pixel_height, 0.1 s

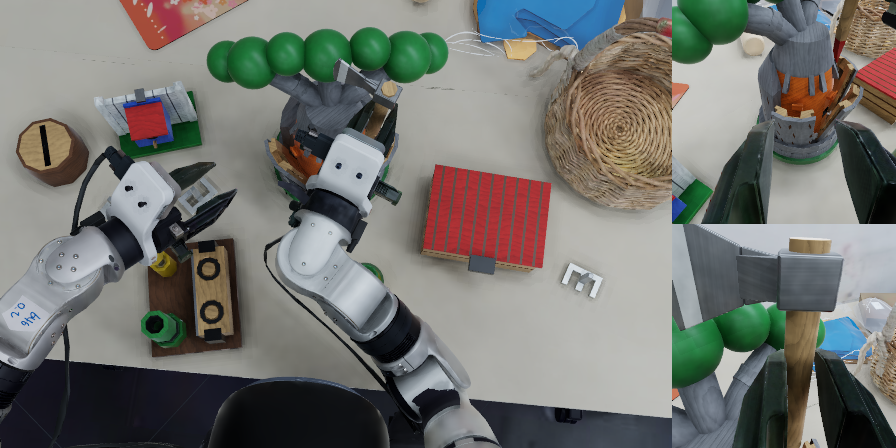R 45 688 289, 44 2 90, 89 10 -44, 14. L -120 723 224, 71 32 62, 66 0 -75, 32. Camera 917, 0 97 24, 100 0 0

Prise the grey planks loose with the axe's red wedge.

R386113235514486476486 L219182193500500500501
